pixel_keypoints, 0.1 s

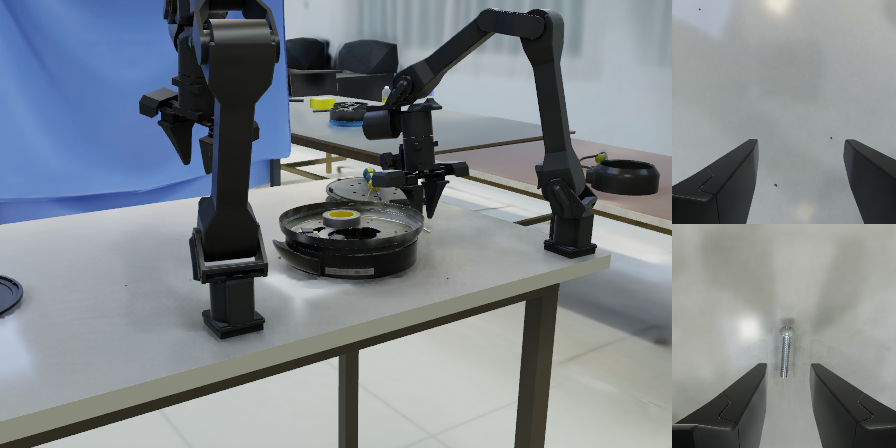R 167 -20 1349, 10 99 14, 88 -15 44, 20. L -210 -94 1083, -10 85 51, 84 35 -41, 40. Camera 385, 0 -96 -28

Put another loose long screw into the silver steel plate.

R583394500579490500596486500 L363297500377417501349400499
